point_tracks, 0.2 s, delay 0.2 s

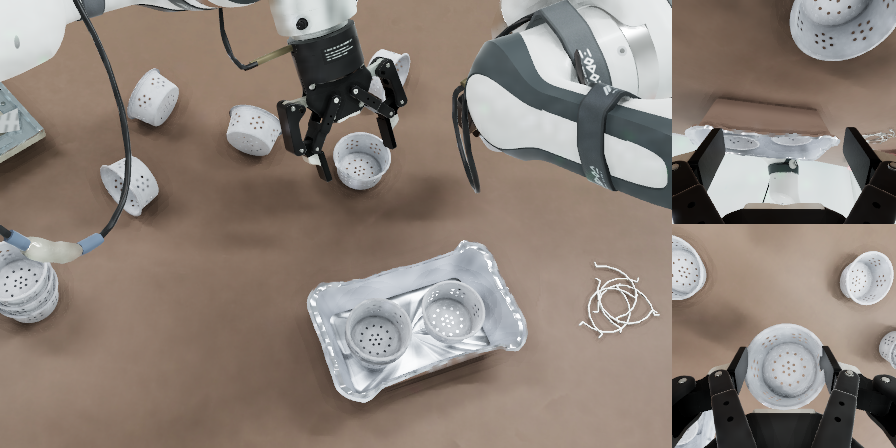R 190 -132 924, -3 30 95, 82 -54 20, 68. L 27 -70 910, 27 85 45, 84 -44 32, 88. Camera 867, 7 -48 -88
0: (523.1, 61.9, 0.810)
1: (467.9, 132.0, 0.915)
2: (525.4, 94.0, 0.933)
10: (331.0, 67.1, 0.856)
11: (397.0, 145.2, 0.927)
12: (320.4, 183.6, 0.893)

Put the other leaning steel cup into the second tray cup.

0: (501.5, 147.7, 0.762)
1: (474.8, 182.6, 0.881)
2: (512.6, 163.6, 0.878)
10: (325.6, 46.5, 0.902)
11: (394.4, 112.2, 0.979)
12: (331.3, 158.4, 0.938)
